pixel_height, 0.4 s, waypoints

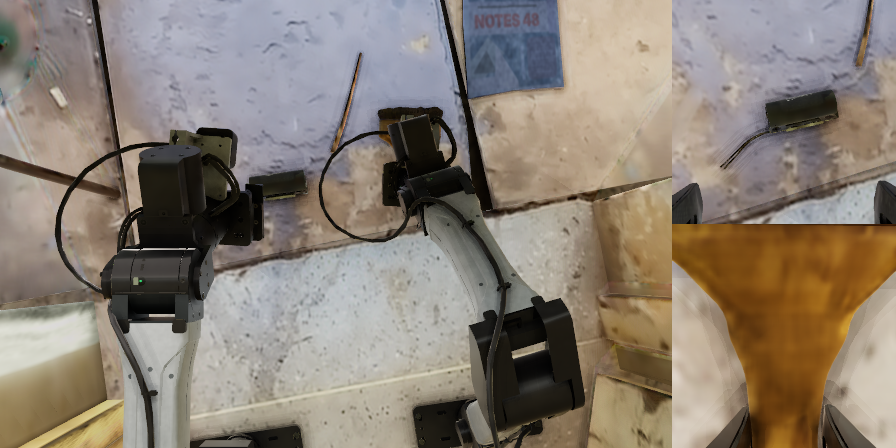R 114 945 171, -2 97 25, 100 3 -1, 31. L -144 729 116, 9 88 47, 100 -7 -7, 74. Camera 963, -1 99 10, 100 1 0

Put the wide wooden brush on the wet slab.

R414184009497502496524 L277150179495514495486
